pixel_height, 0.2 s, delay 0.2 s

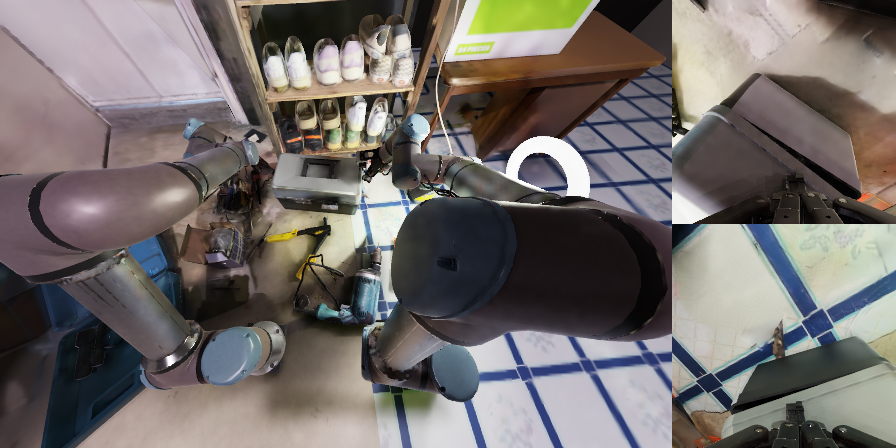R 105 612 546, -35 91 24, -47 6 -88, 0. L -288 620 594, 66 75 8, -39 25 89, 0. Camera 770, -2 88 47, 100 3 0

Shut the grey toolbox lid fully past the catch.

R364178153500500500501 L276173144
